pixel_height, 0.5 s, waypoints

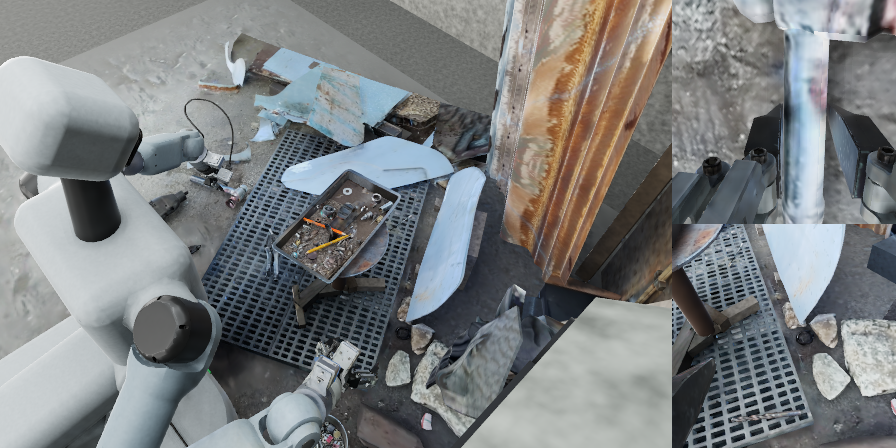R 70 1102 467, 43 57 70, 84 2 -54, 101. L -387 1459 1247, 20 95 22, -34 28 -90, 25. Camera 1466, 1 80 60, 100 -2 0

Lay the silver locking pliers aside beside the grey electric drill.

L222180050499508503520
